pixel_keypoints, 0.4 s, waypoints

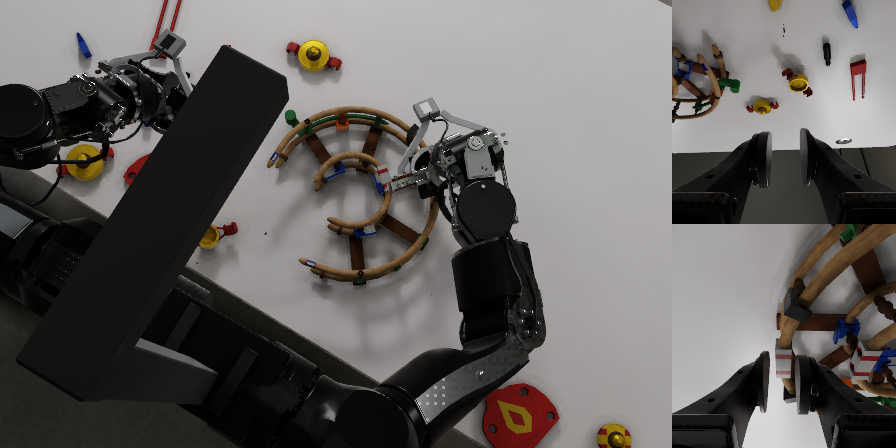R 144 -88 1160, -9 -13 99, -94 33 -5, 23. L -204 -179 1054, 33 -29 90, -82 -56 12, 26. Camera 1193, 0 -21 -98

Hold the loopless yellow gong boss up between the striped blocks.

R629430460627415465589432464 L300321500335287500364316500
